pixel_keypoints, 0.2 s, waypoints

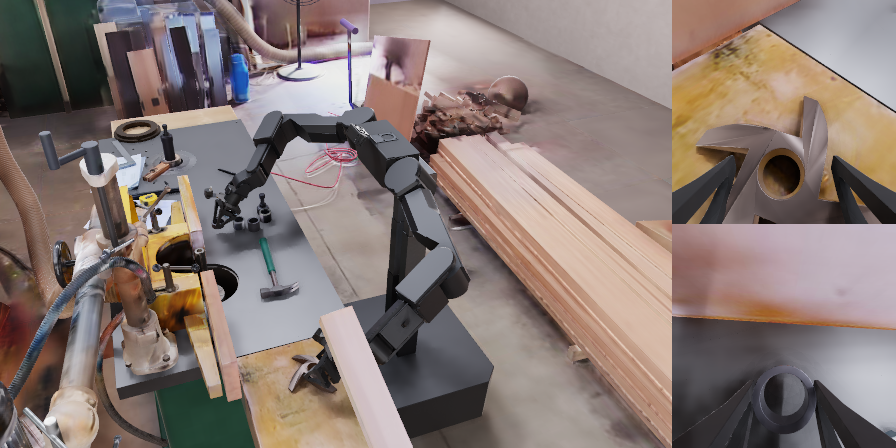R -427 -9 2136, -56 79 26, -38 -53 76, 44. L -58 386 1597, -73 32 61, 41 -51 76, 76. Base. Camera 1249, 0 -83 -56

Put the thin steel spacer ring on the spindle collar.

R401458488384500494382495479 L511695496483698487474718506 B500500500
